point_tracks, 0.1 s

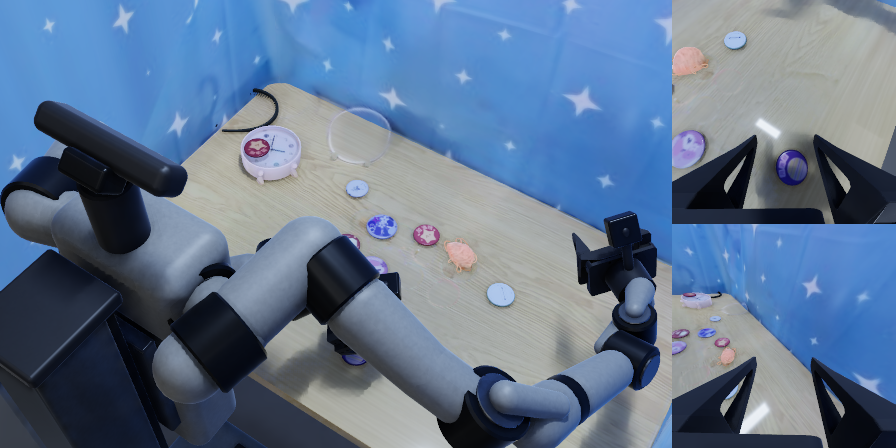R 408 15 1231, -17 -62 77, 96 -29 -3, 66. L 70 175 1291, 66 48 58, -2 78 -63, 70. Camera 1177, 0 -62 -78
0: (632.6, 286.2, 1.139)
1: (571.0, 241.9, 1.232)
2: (624.2, 225.7, 1.230)
10: (330.3, 300.0, 1.221)
11: (379.3, 355.4, 1.263)
12: (378.3, 307.8, 1.319)

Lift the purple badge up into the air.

0: (632.7, 286.3, 1.139)
1: (570.8, 242.0, 1.232)
2: (624.5, 225.7, 1.230)
10: (316.6, 303.9, 1.220)
11: (365.8, 359.3, 1.262)
12: (365.2, 311.0, 1.318)
